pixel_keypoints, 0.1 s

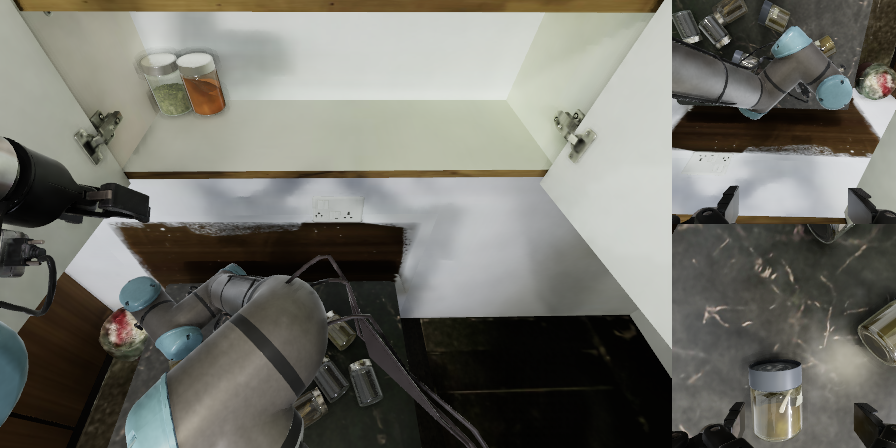R -419 342 895, -1 65 76, 52 66 -55, 88. L -310 -12 438, -2 18 98, -100 2 -2, 87. Camera 1115, 1 -65 -76

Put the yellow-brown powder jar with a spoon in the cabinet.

R330671562340672553351716559 L201451500240488500321486500
